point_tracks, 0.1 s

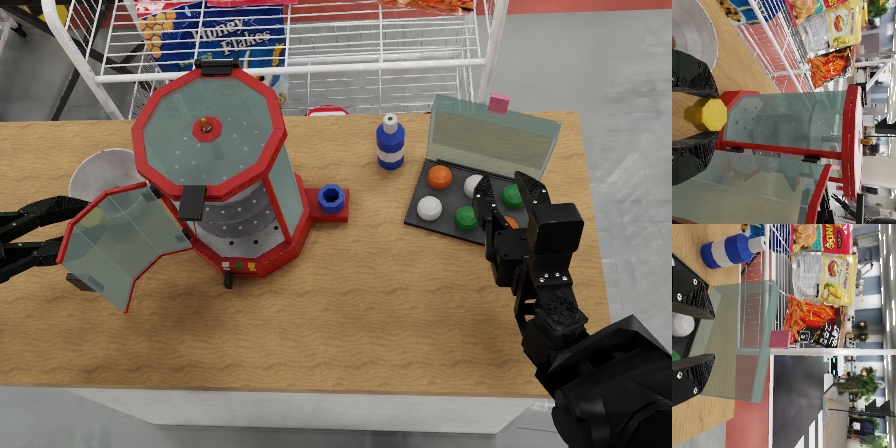R 228 -61 841, -3 -72 69, 100 -8 -4, 36. L -327 -6 836, 85 -27 46, 48 77 -42, 31. Camera 851, -9 -43 -90
0: (524.0, 244.9, 0.759)
1: (482.2, 180.9, 0.843)
2: (523.8, 177.5, 0.840)
10: (-2.7, 245.2, 0.781)
11: (100.4, 234.2, 0.825)
12: (88.7, 205.3, 0.847)

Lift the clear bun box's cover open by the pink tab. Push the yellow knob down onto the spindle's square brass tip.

0: (537.4, 291.2, 0.780)
1: (486.1, 224.5, 0.860)
2: (534.6, 217.3, 0.859)
10: (-23.7, 203.1, 0.733)
11: (86.0, 194.0, 0.777)
12: (78.5, 170.6, 0.792)
